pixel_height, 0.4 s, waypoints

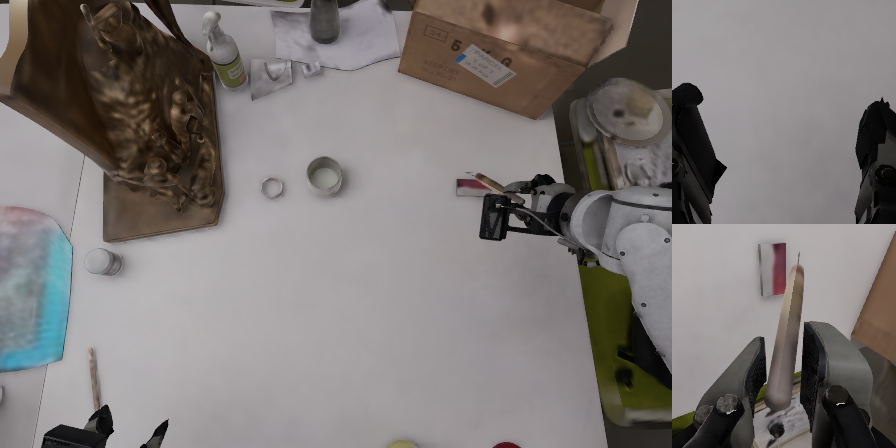R 317 684 222, -23 86 46, 3 -46 89, 19. L -314 698 -143, 14 64 76, 98 0 -18, 80. Camera 940, 0 97 25, 100 0 0

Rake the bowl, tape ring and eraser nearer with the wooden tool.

R515196248498502499481 L137420242500500500501
